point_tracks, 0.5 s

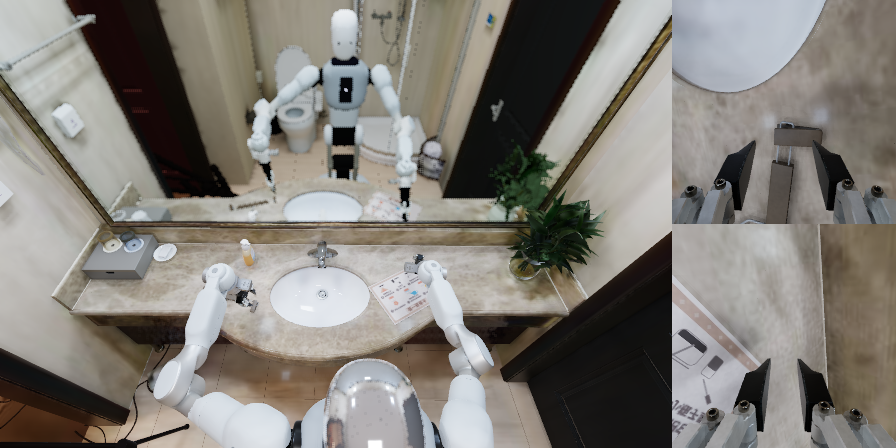R 382 181 1527, 2 -5 100, 14 -99 -5, 24. L -362 330 1350, 18 49 85, -16 87 -47, 50. Camera 1302, 1 -67 -74
0: (419.5, 265.0, 1.407)
1: (412.7, 264.9, 1.528)
2: (414.1, 256.2, 1.526)
10: (240.9, 291.1, 1.248)
11: (250.8, 307.5, 1.333)
12: (255.4, 291.7, 1.366)

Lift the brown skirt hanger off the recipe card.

0: (415.7, 261.0, 1.435)
1: (411.2, 262.0, 1.555)
2: (412.1, 253.3, 1.554)
10: (236.9, 291.4, 1.261)
11: (243.1, 309.7, 1.340)
12: (249.9, 294.8, 1.377)
